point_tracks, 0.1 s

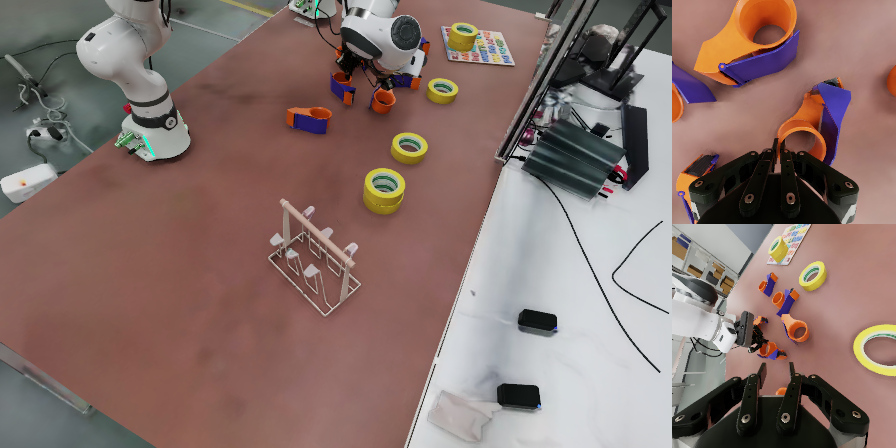R 121 -458 1151, -5 -15 99, 50 85 16, 42. L 49 -569 1450, -6 60 80, -76 50 -43, 7. Camera 873, 6 -59 -80
0: (382.4, 63.4, 1.032)
1: (370.6, 64.6, 1.146)
2: (380.3, 83.2, 1.156)
10: (351.7, 45.7, 1.354)
11: (346.0, 77.3, 1.444)
12: (351.3, 74.9, 1.456)

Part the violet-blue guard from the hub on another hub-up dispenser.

0: (398.0, 71.2, 1.063)
1: (383.1, 83.9, 1.184)
2: (396.1, 100.7, 1.178)
10: (352.2, 49.5, 1.362)
11: (343.9, 81.5, 1.447)
12: (353.3, 77.4, 1.469)
